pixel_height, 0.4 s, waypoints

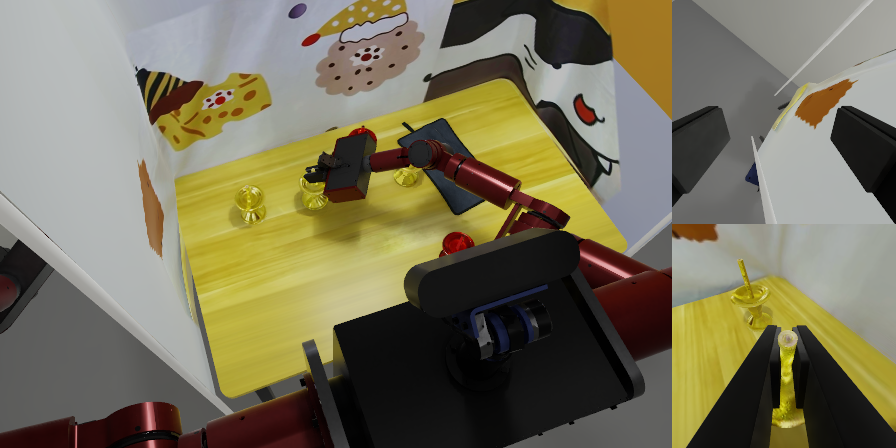R -54 1047 680, -83 53 17, 20 1 98, 7. L -435 741 318, -19 82 55, 60 -34 72, 78. Camera 1169, 0 88 47, 100 0 0

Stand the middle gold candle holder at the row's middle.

R357213132496465506493 L044267428500500500499
